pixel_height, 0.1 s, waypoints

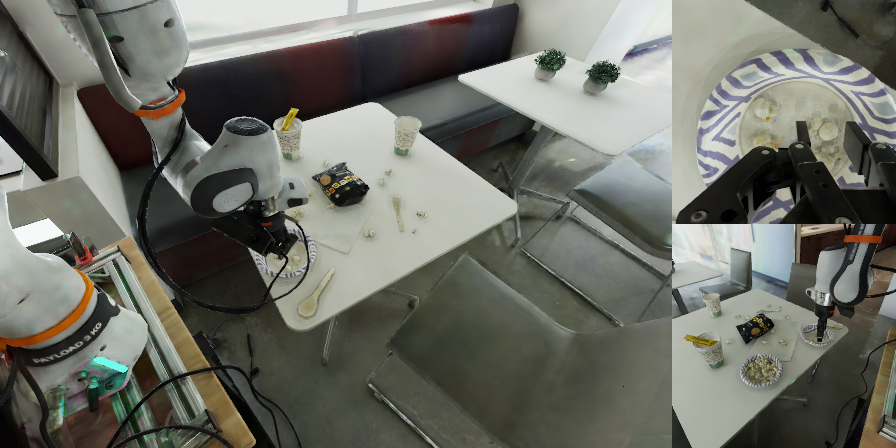R -141 609 441, 0 100 0, -86 0 51, 32. Camera 646, 1 75 66, 100 -1 0

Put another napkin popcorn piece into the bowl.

R278232070500517500506
